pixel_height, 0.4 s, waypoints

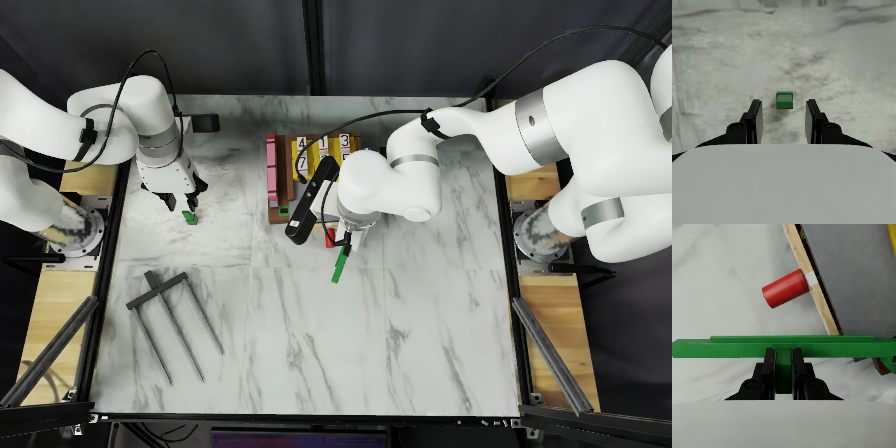R 37 877 277, -2 100 -4, 37 4 93, 12. L -337 905 366, -1 97 -26, -100 0 3, 39. Camera 991, 0 94 33, 100 0 0

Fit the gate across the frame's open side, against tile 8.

R337228114501549499498 L183204086500500500501
